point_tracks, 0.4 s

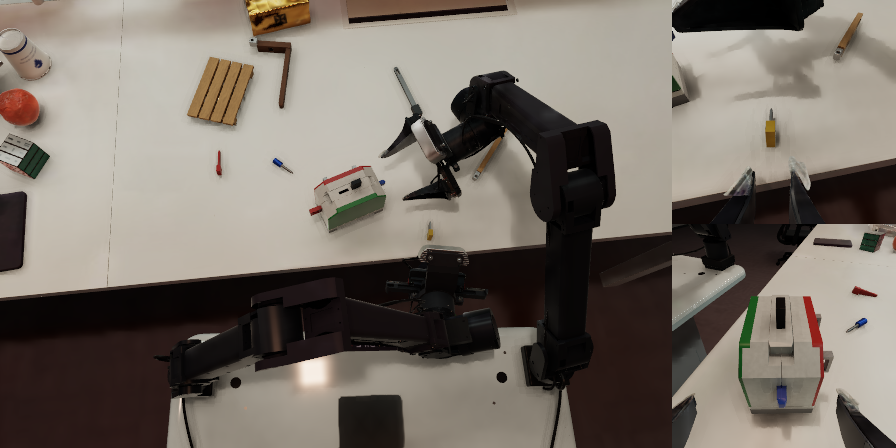R 114 -90 891, -87 46 18, -40 -87 30, 86. L 180 63 898, 9 -69 72, 100 8 -5, 23. Camera 902, -1 -33 -95
0: (458.3, 142.5, 0.870)
1: (411.4, 199.5, 0.875)
2: (386.0, 151.0, 0.907)
10: (437.4, 311.5, 0.812)
11: (445.3, 259.3, 0.897)
12: (421.8, 257.3, 0.899)

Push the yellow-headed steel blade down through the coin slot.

0: (458.4, 142.3, 0.870)
1: (411.6, 199.6, 0.875)
2: (385.9, 150.5, 0.907)
10: (436.1, 310.7, 0.815)
11: (443.5, 257.0, 0.898)
12: (419.4, 255.3, 0.900)
